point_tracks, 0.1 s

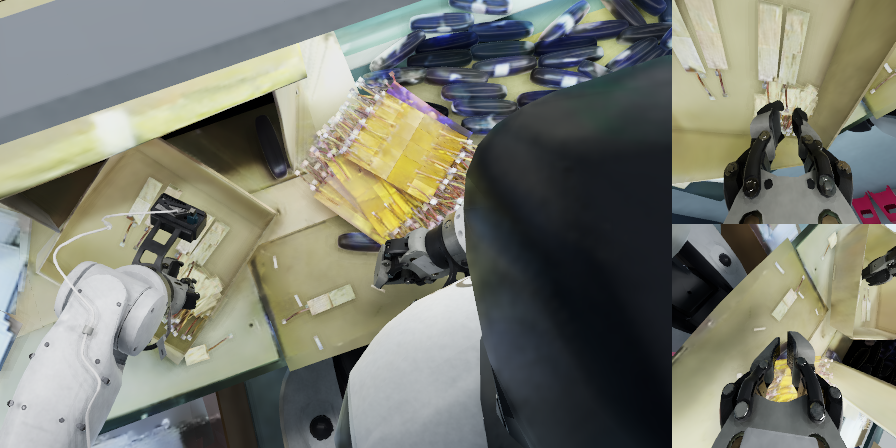R 65 73 997, -64 36 68, -75 -46 -47, 9. L -226 85 1008, 9 -3 100, 91 40 -7, 12. Camera 1076, 0 -17 -99
0: (443.5, 247.0, 0.916)
1: (388.3, 279.5, 1.004)
2: (373.7, 270.8, 0.990)
10: (151.2, 293.6, 0.889)
11: (190.4, 287.0, 1.007)
12: (170.9, 278.2, 1.010)

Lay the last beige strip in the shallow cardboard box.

0: (443.6, 247.4, 0.916)
1: (388.6, 279.8, 1.005)
2: (373.9, 271.0, 0.991)
10: (148.9, 292.7, 0.881)
11: (188.5, 286.0, 1.000)
12: (168.7, 277.1, 1.002)
